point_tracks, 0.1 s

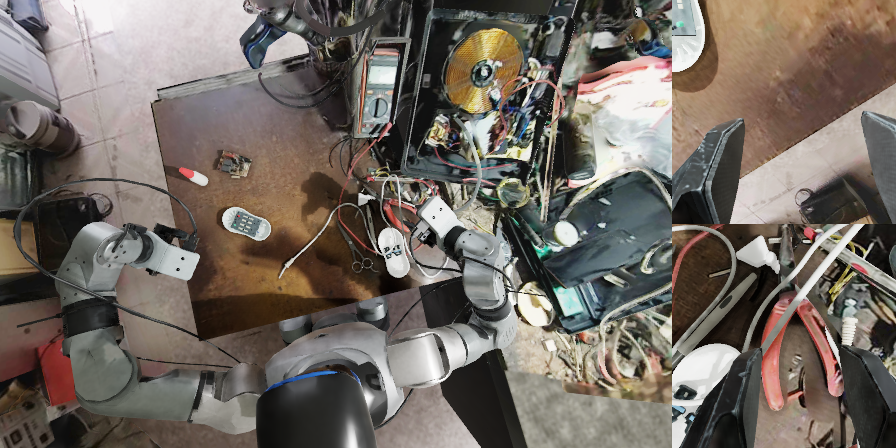R 166 -18 631, -51 -40 76, 68 -73 6, 37. L -313 57 598, 15 16 98, -37 93 -9, 54. Camera 705, 1 -8 -100
0: (458.8, 240.2, 0.539)
1: (404.1, 225.2, 0.629)
2: (421.3, 206.1, 0.633)
10: (134.9, 247.3, 0.481)
11: (175.5, 268.9, 0.594)
12: (190.4, 235.2, 0.601)

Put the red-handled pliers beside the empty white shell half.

0: (454.4, 234.3, 0.540)
1: (401.3, 222.1, 0.633)
2: (417.8, 203.0, 0.637)
10: (134.7, 247.4, 0.480)
11: (175.3, 269.0, 0.594)
12: (190.4, 235.0, 0.601)
